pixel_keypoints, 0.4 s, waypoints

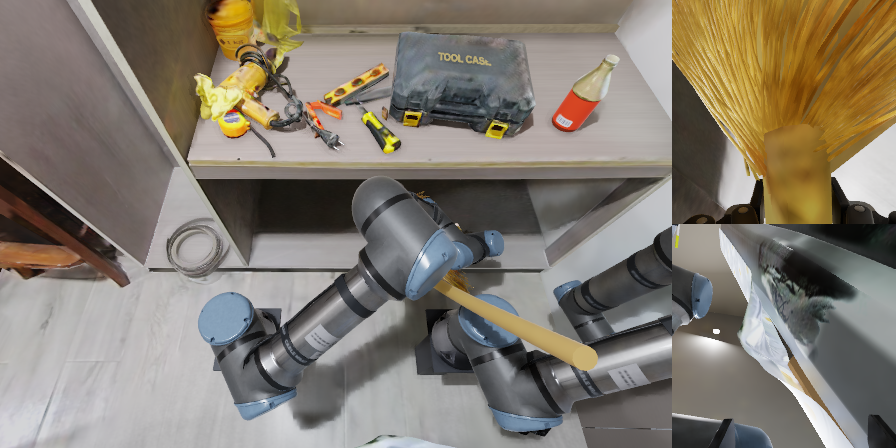R 407 436 800, -85 25 -47, 35 93 -14, 88. L 255 100 1213, -60 15 78, 28 96 3, 45. Camera 622, -1 -50 -87

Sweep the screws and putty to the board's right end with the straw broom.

R705746500666747500685817500 L610534504582545503580534504
